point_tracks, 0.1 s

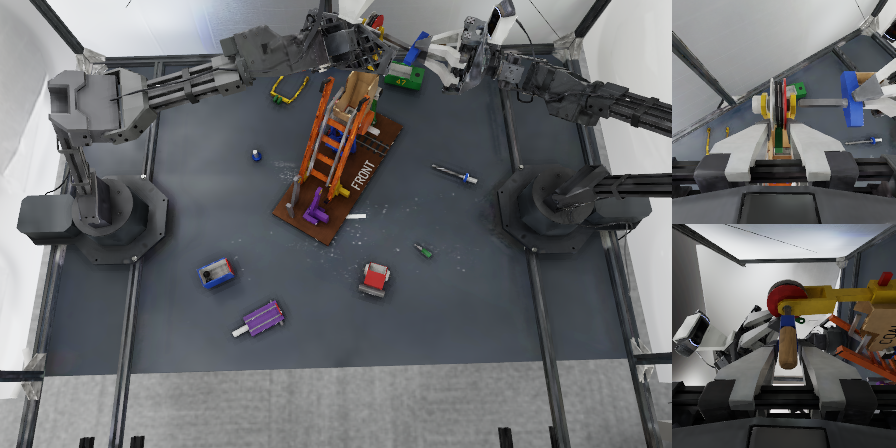R 145 -296 781, -96 -26 9, 1 29 96, 20. L 46 -315 780, 37 -41 83, 86 49 -14, 16. Camera 968, -1 -30 -95
0: (488.9, 68.4, 0.771)
1: (422.1, 44.8, 0.762)
2: (418.1, 59.9, 0.800)
10: (336.6, 47.2, 0.680)
11: (371.6, 45.7, 0.777)
12: (353.5, 36.6, 0.782)

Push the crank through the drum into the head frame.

0: (488.2, 68.0, 0.770)
1: (420.1, 48.4, 0.769)
2: (418.1, 55.9, 0.789)
10: (336.7, 47.3, 0.680)
11: (367.6, 43.7, 0.778)
12: (357.5, 38.7, 0.781)
